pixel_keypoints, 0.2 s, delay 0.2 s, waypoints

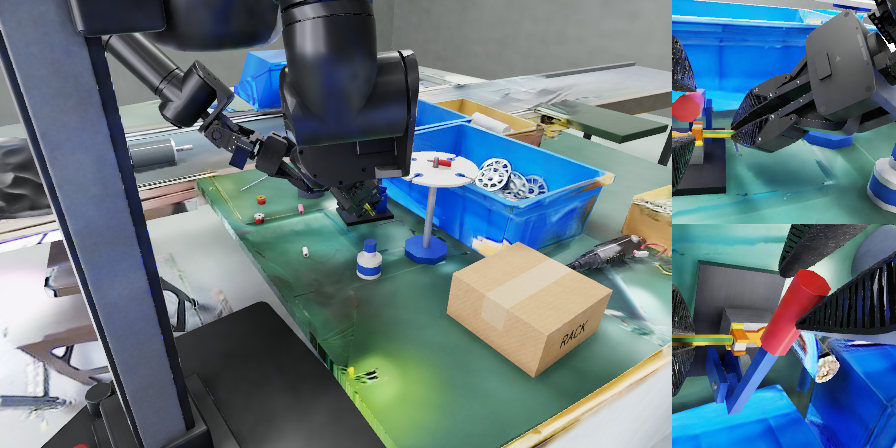R 72 -35 1003, 25 21 94, 78 -62 -6, 7. L -11 -96 993, 90 40 16, -43 84 33, 31. Camera 523, 0 -86 -50

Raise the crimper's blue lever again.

R521454500529481500535472500 L444406503489454501498428504
